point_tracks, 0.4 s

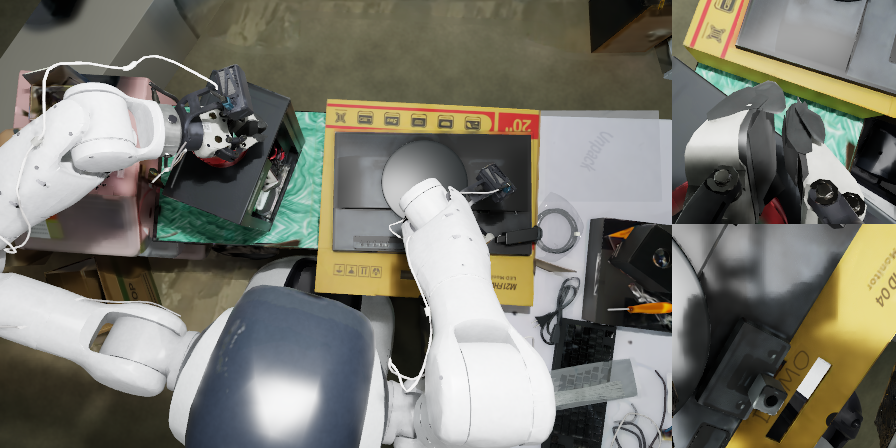R 280 2 923, 50 6 86, 52 78 -35, 100. L -131 -152 742, 74 -11 66, 26 95 -14, 0. Camera 1182, -2 -6 -100
0: (453.1, 221.5, 0.819)
1: (451.2, 203.2, 0.944)
2: (486.4, 247.6, 0.902)
10: (190.6, 132.4, 0.662)
11: (260.1, 140.1, 0.740)
12: (257.3, 129.2, 0.743)

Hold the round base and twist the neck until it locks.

0: (468.4, 230.0, 0.844)
1: (483.4, 209.3, 0.948)
2: (503.4, 252.7, 0.917)
10: (190.7, 132.4, 0.662)
11: (260.1, 140.2, 0.740)
12: (257.3, 129.3, 0.743)
